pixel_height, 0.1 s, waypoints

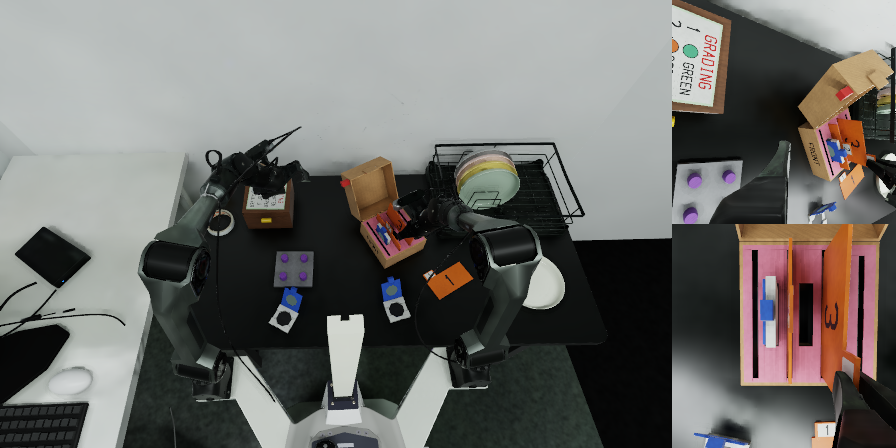R 209 948 539, -16 94 29, 88 1 47, 3. L -119 796 599, 49 77 40, 82 -56 7, 79. Camera 1078, -1 86 51, 100 1 0

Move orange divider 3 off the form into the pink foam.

R411231129494500497497 L294183282500500501501
